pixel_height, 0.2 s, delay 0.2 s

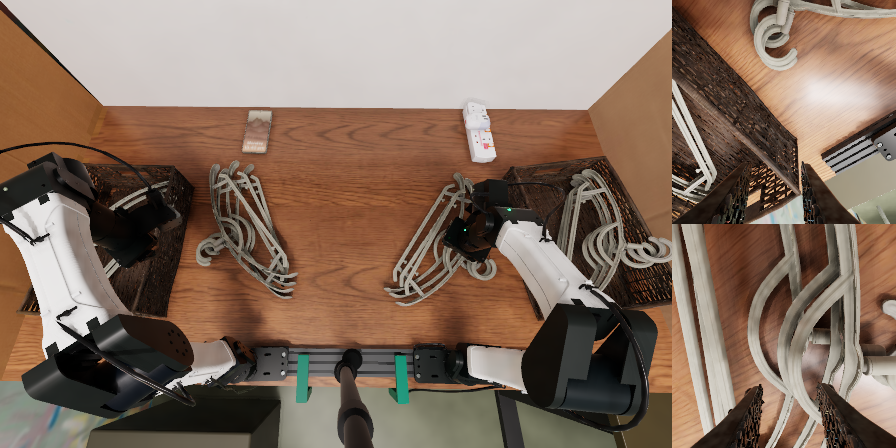R 294 727 219, -4 99 14, 84 11 -53, 31. L -376 576 165, 0 100 -1, 76 0 -65, 31. Camera 791, -1 93 36, 100 1 0

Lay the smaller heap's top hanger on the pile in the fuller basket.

R453247050500499500501 L151250215500500500501
